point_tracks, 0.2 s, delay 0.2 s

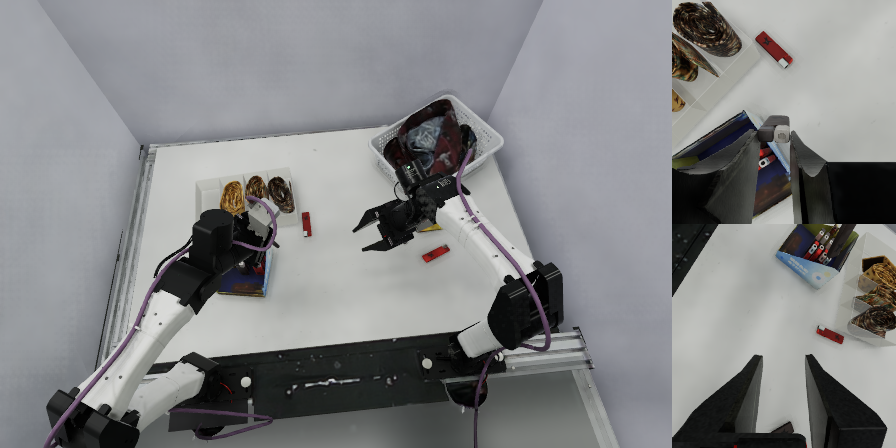R 67 32 885, -54 36 76, -43 -89 12, 40. L -159 32 866, 48 -38 79, 80 55 -22, 23. Camera 987, -2 -48 -87
0: (398.5, 218.5, 0.793)
1: (370.2, 249.2, 0.881)
2: (358.8, 226.0, 0.888)
10: (230.0, 262.2, 0.771)
11: (273.8, 243.4, 0.861)
12: (259.6, 232.9, 0.870)

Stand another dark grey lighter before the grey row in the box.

0: (429.8, 226.7, 0.846)
1: (423.4, 254.4, 0.948)
2: (410.3, 233.9, 0.967)
10: (205.0, 273.5, 0.762)
11: (232.6, 253.4, 0.876)
12: (219.3, 252.5, 0.878)
